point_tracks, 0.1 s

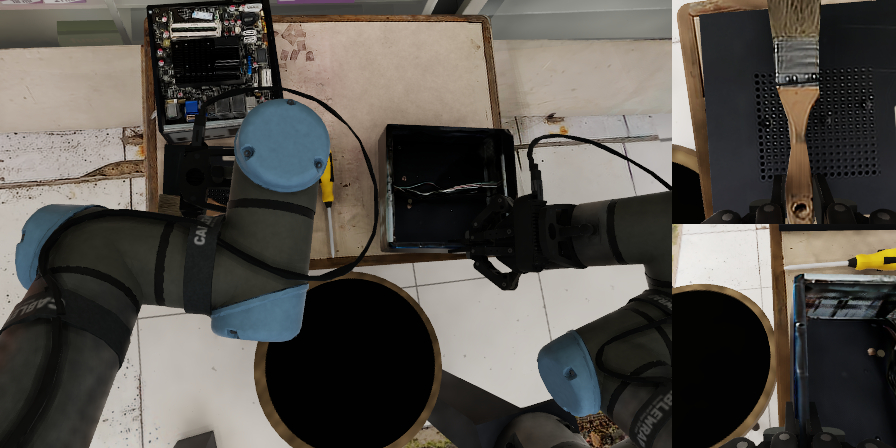R 180 33 693, -67 10 74, 0 -99 14, 7. L -114 -20 674, -25 13 96, 4 -99 15, 21. Camera 730, 13 -13 -98
0: (539.1, 240.0, 0.604)
1: (459.0, 255.5, 0.691)
2: (458.3, 237.4, 0.695)
10: (265.2, 193.7, 0.559)
11: (257.0, 195.8, 0.677)
12: (255.0, 224.3, 0.671)

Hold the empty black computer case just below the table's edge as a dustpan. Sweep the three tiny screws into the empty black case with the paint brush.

0: (536.9, 240.5, 0.609)
1: (457.5, 253.6, 0.697)
2: (457.0, 240.0, 0.699)
10: (265.3, 194.1, 0.563)
11: (256.6, 203.3, 0.679)
12: (255.6, 217.3, 0.676)
